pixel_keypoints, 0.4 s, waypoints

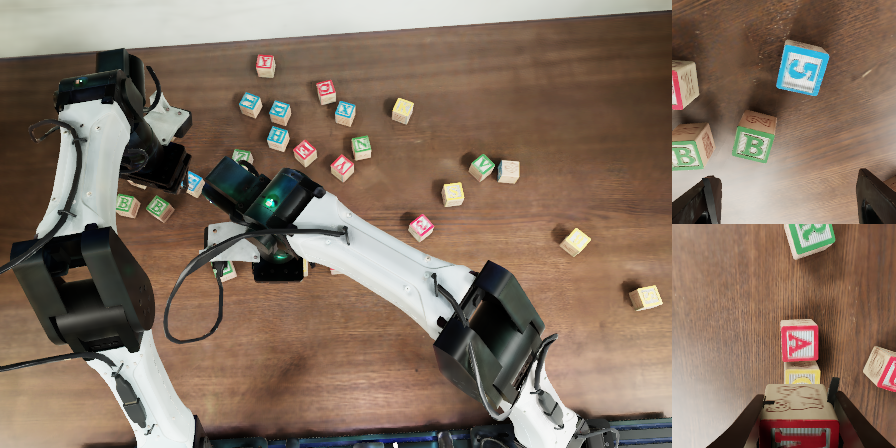R -92 49 822, -15 30 94, -6 -95 29, 30. L -274 -67 883, 0 33 94, 96 26 -9, 65. Camera 902, -4 -34 -94

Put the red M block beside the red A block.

R432526501429566507429547496 L293378505346447500298415509
